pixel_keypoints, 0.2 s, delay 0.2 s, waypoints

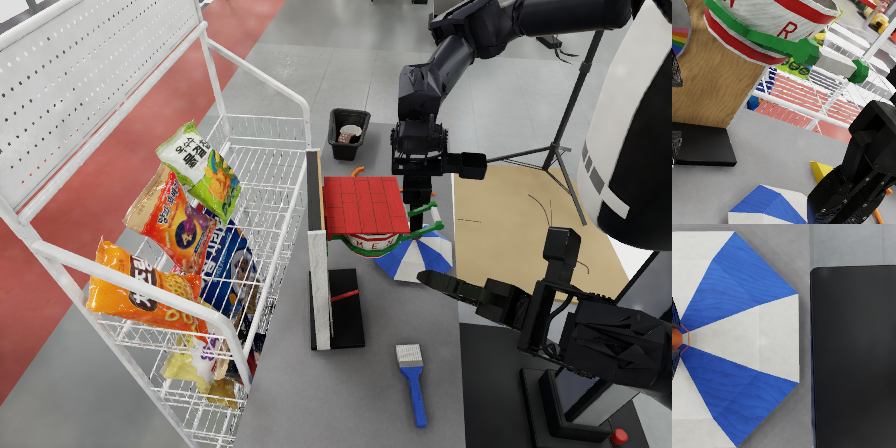R 180 20 945, 12 71 70, -16 71 -69, 15. L 156 95 711, -62 -16 77, 69 35 63, 33. Camera 763, -1 -70 -71

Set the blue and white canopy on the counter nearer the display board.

R579460510579515503578524514 L653614531601590530581578527
